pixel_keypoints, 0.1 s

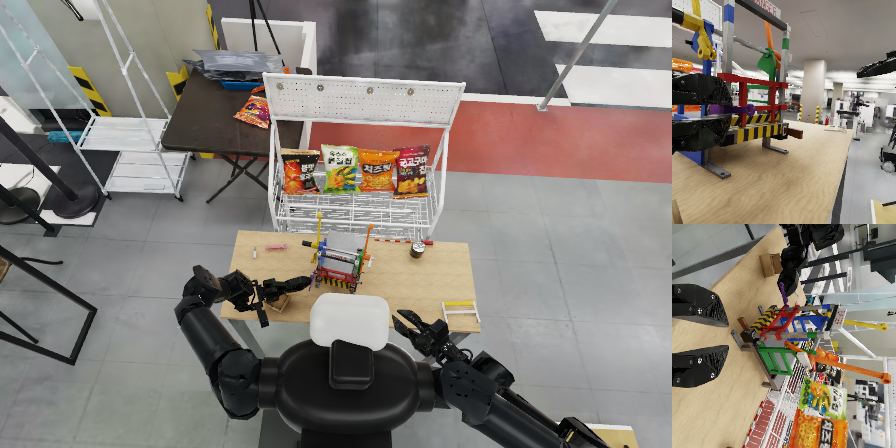R 202 302 1246, -59 -39 71, 77 -53 34, 22. L -103 214 1398, 95 -21 22, -5 61 79, 10. Camera 1408, 3 -52 -85

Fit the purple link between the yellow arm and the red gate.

R587668500557640501564631499 L441593493473587493473582501
